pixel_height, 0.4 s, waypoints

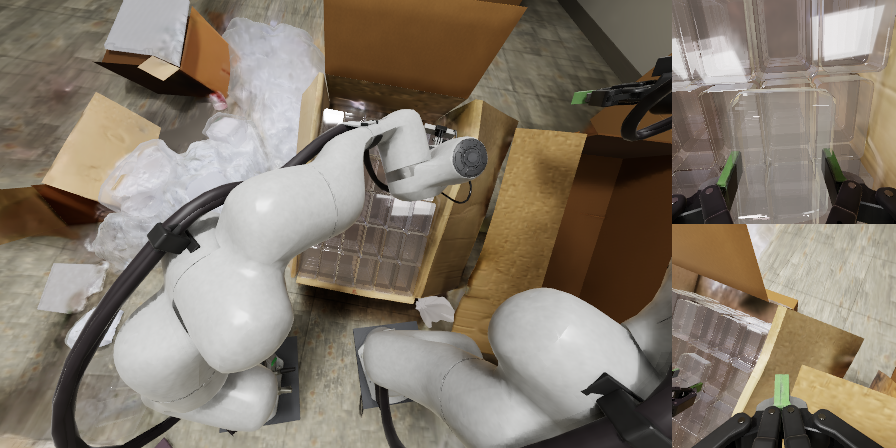R 549 301 460, -25 65 72, 94 0 33, 0. L 285 586 465, 8 83 55, 98 2 -19, 73. Camera 1110, 6 90 43, 100 -6 0

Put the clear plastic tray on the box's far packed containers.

R582098809 L415171522502496497460
